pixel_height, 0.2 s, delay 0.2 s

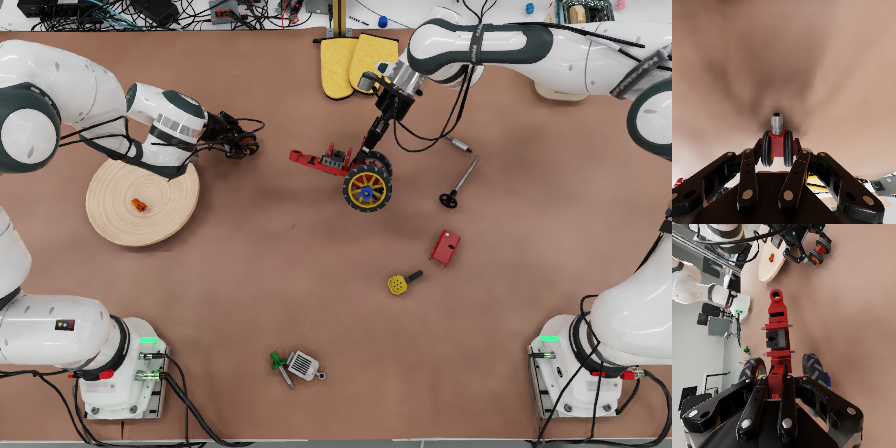R 53 887 518, -50 66 -57, 16 71 68, 17. L -258 1022 635, 55 81 18, -30 0 95, 55. Camera 1045, -1 93 36, 100 1 0

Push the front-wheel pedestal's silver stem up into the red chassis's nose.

R362154162503498497483 L250144023500500500460
